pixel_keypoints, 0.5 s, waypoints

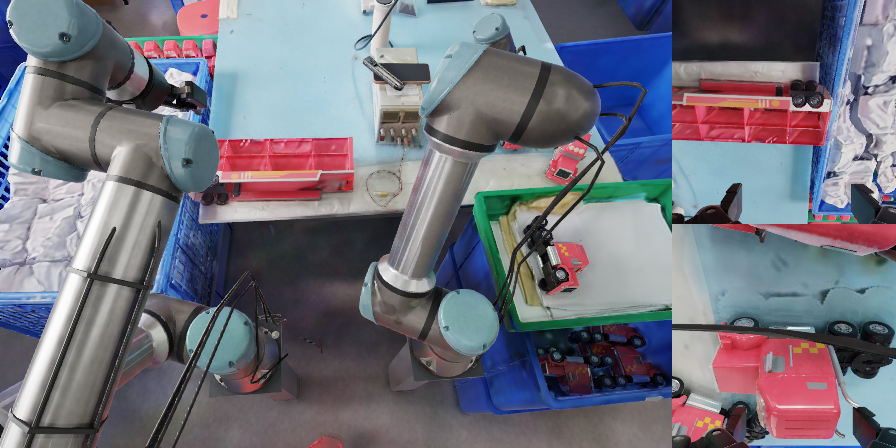R 533 -345 1115, 58 34 74, -8 -88 47, 87. L -294 -206 698, -2 0 100, -100 5 -2, 87. Camera 930, -1 -47 -88

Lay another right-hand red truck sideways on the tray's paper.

R672294518688354515677311518
